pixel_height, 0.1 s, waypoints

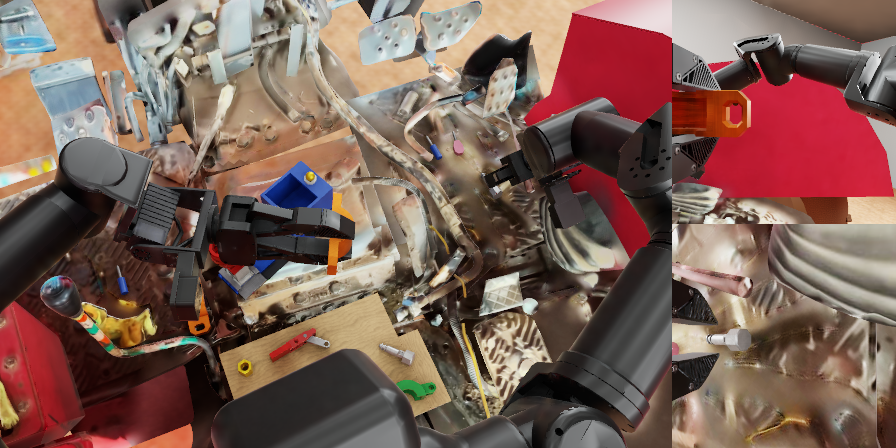R 320 1112 642, -15 93 32, -91 0 -42, 25. L 11 758 346, 100 4 -7, -5 98 -19, 38. Camera 1167, 0 90 44, 100 0 0

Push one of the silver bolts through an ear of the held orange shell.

R494179041500500500499 L345240409501500500462
